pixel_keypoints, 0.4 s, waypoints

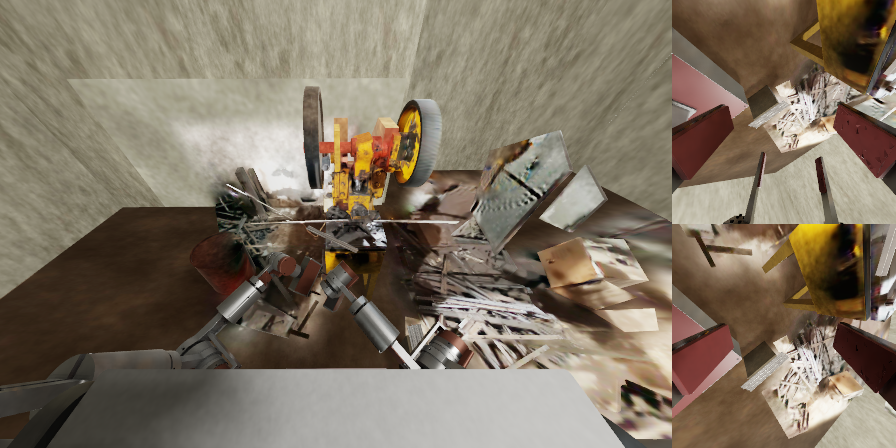R 35 312 863, 20 36 91, 48 -85 23, 84. L -68 288 898, 55 51 66, 42 -85 31, 84. Base. Camera 886, 0 -74 -68

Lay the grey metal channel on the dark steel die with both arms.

R503600500502617500513586500 L470577500491574500481605500 B519508500
